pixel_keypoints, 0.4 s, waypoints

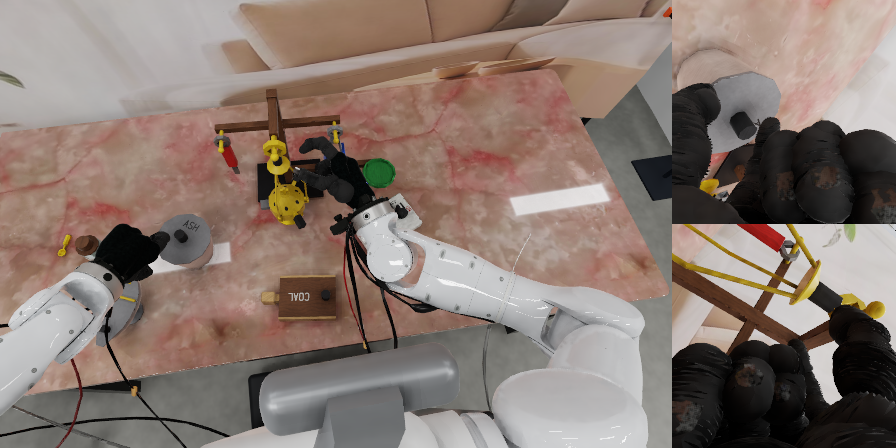R -64 -118 751, -95 -25 -16, -16 89 -43, 35, tips 7 -122 201, 6 -171 199, 8 -122 130, 21 -121 123, 31 -118 111. L -390 58 816, -3 24 97, 17 -96 24, 45, tips -16 114 192, -14 174 194, -1 122 125, 9 123 120, 18 125 100. Camera 914, 0 -41 -91

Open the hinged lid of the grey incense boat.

R526433500469388502463427499t500500500i500500500l500500500 L257584480295558482284611489t497497501i498503501r500500500l500500500
